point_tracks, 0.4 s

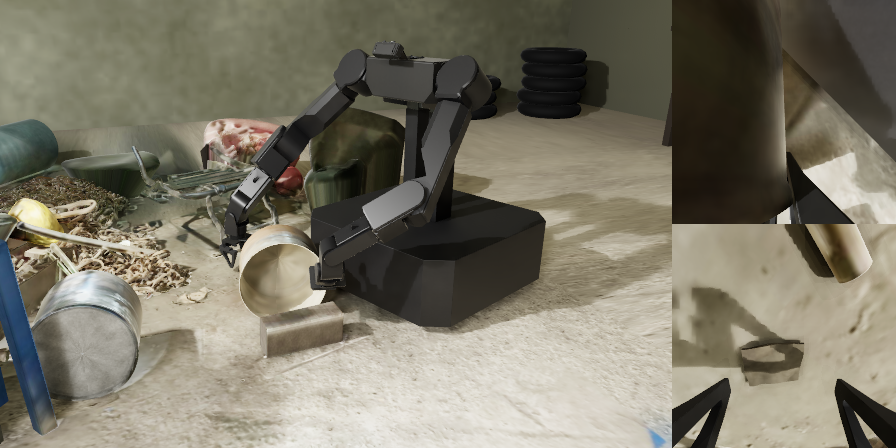R -349 131 2167, -1 94 33, -48 28 -83, 80. L -35 178 1815, -12 32 94, 99 -5 14, 6. Base. Camera 906, 0 -94 -34
0: (237.0, 229.1, 2.128)
1: (247.1, 256.1, 2.209)
2: (229.8, 265.4, 2.126)
10: (328.7, 273.3, 1.703)
11: (328.7, 282.9, 1.817)
12: (320.2, 283.5, 1.814)
base: (0.000, 0.000, 0.000)

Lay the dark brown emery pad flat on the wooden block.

0: (238.4, 232.3, 2.136)
1: (248.4, 258.7, 2.218)
2: (231.3, 268.6, 2.133)
10: (328.8, 273.4, 1.703)
11: (327.8, 283.1, 1.817)
12: (321.2, 283.5, 1.814)
